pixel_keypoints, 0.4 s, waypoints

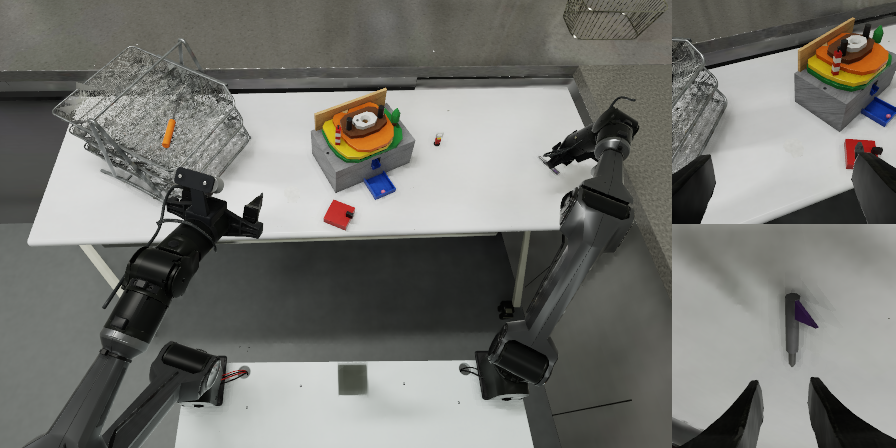R 569 -178 1050, 1 8 100, -81 59 -4, 26. L -175 -48 713, 24 -52 82, 95 28 -11, 83. Camera 895, 1 -49 -87

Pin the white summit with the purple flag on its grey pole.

R737389554719404547708415547 L364514500428472499371446500
